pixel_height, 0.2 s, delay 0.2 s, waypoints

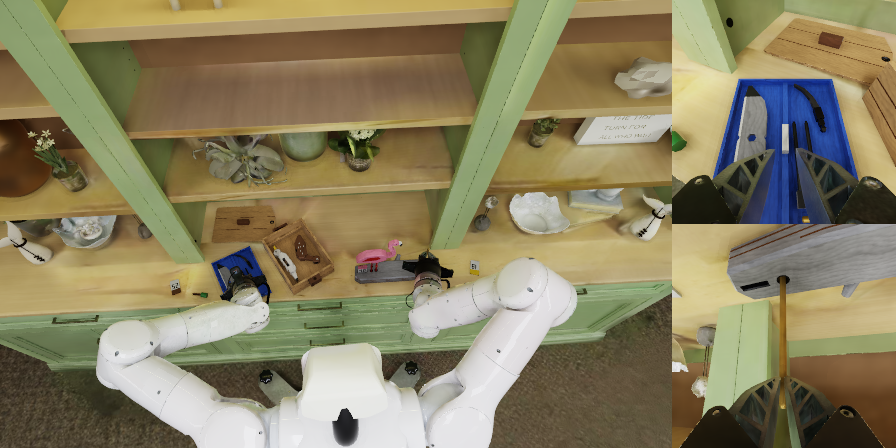R 263 1113 605, 18 50 85, -98 -1 21, 6. L -342 1207 558, -34 70 63, 88 0 47, 18. Camera 1265, -2 84 54, 100 2 0

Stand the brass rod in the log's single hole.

R427254140499501501494 L242280057499501501501
